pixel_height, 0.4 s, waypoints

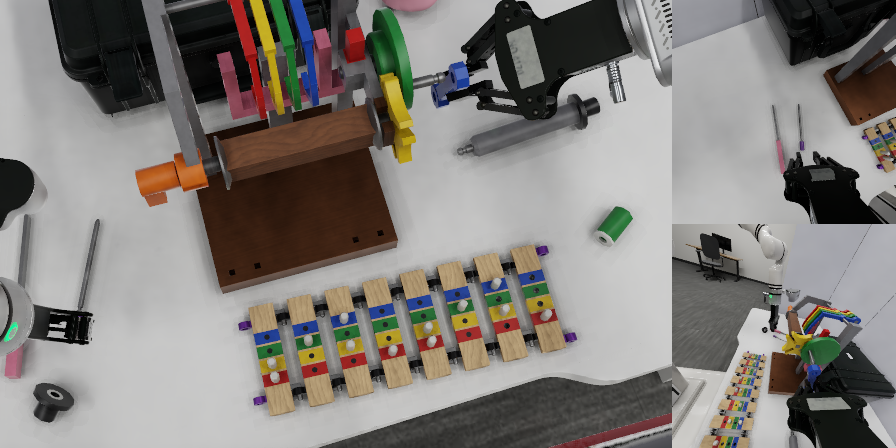R 97 621 338, -79 62 -2, -25 -30 92, 10. L -240 763 180, 2 98 18, 100 0 -10, 28. Camera 822, 0 94 34, 100 0 0

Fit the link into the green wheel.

R456083203500500500490 L057327059500500500501
